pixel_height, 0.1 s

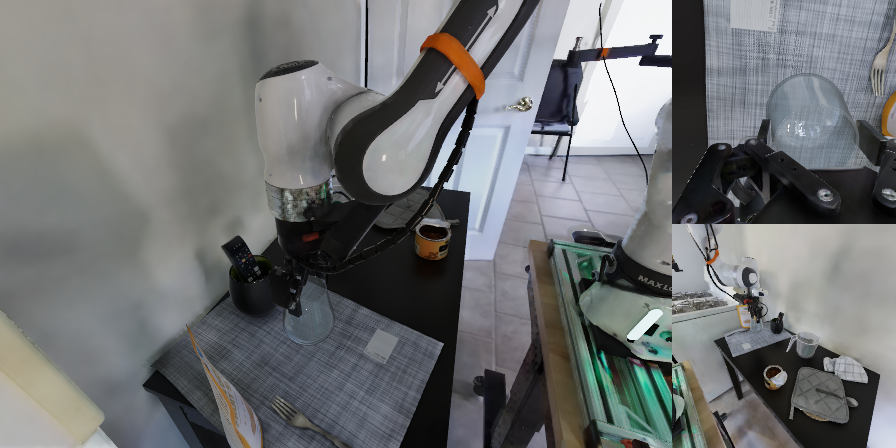R -59 395 382, -1 100 -3, -46 -4 -89, 74. Camera 530, -2 55 83, 100 4 0

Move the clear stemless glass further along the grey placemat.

R300309116503501498460
